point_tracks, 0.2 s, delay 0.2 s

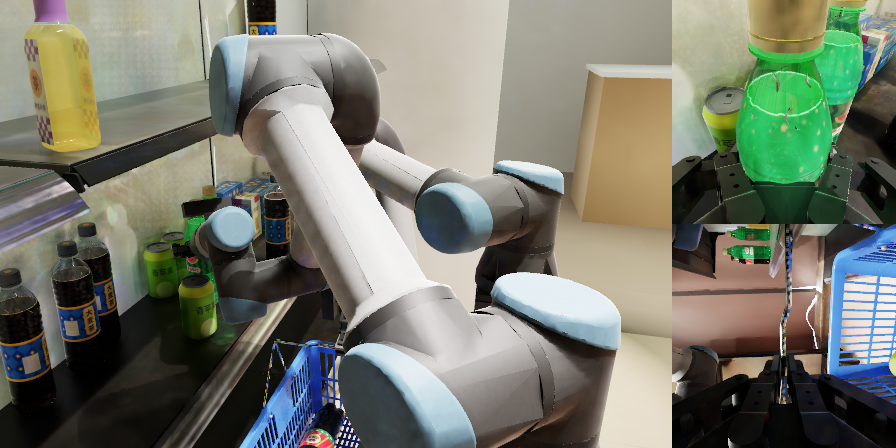R 13 223 1033, -25 43 -87, 3 90 44, 6. L -289 56 1191, -40 17 90, 89 -15 43, 57. Camera 584, 0 -94 -34
0: (357.2, 308.7, 1.138)
1: (342.8, 339.6, 1.028)
2: (343.1, 351.0, 1.039)
10: (211.1, 242.2, 1.083)
11: (217.4, 247.2, 1.208)
12: (181.1, 253.5, 1.175)

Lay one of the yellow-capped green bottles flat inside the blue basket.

0: (357.1, 308.7, 1.138)
1: (342.8, 341.0, 1.029)
2: (343.0, 349.8, 1.038)
10: (229.0, 227.6, 1.057)
11: (224.4, 235.9, 1.173)
12: (206.5, 238.8, 1.157)
